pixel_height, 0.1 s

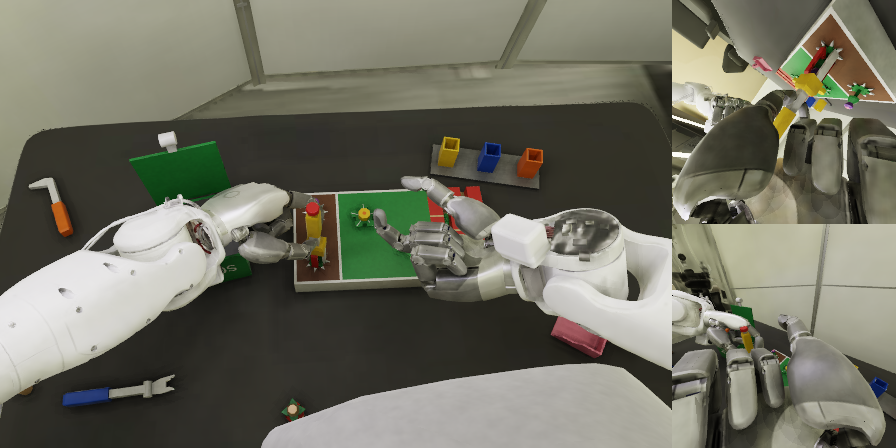R 71 530 299, -76 -28 58, 59 -66 46, 40, tips -52 -66 199, -49 -114 199, -28 -73 100, -8 -77 94, 10 -85 84. L -30 646 306, 69 73 -6, 12 -3 99, 11, tips -44 83 190, -45 102 189, -28 77 99, -7 79 94, 11 86 83. Camera 766, 0 89 45, 100 0 0

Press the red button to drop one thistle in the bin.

R395201236500500500503t500500500i500501500 L314233136500500500489t500500500i500500500
